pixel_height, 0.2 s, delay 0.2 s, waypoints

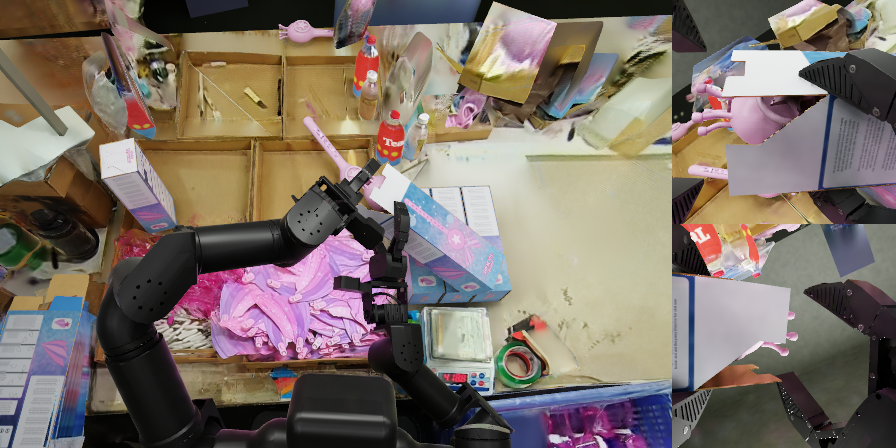R 130 974 515, 4 -21 98, 42 -89 -21, 86. L 56 933 567, 30 59 75, -63 72 -31, 108. Camera 1282, 0 90 43, 100 -1 0

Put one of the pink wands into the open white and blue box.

R389205309501500500483 L349173368501500500499
